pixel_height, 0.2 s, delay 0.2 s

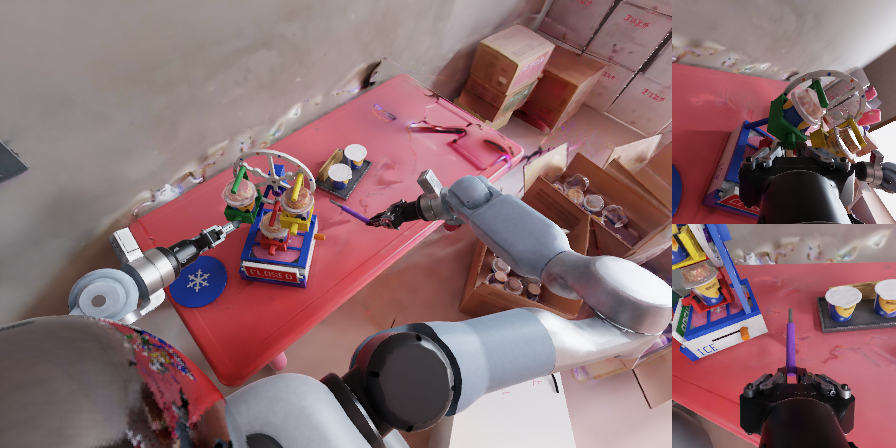R 98 830 556, -69 69 23, 47 18 86, 15. L -223 667 441, 51 40 76, 70 -71 -9, 16. Camera 883, 0 83 55, 100 0 0

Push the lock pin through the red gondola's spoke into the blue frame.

R369224062496498510485 L236224216500500500484
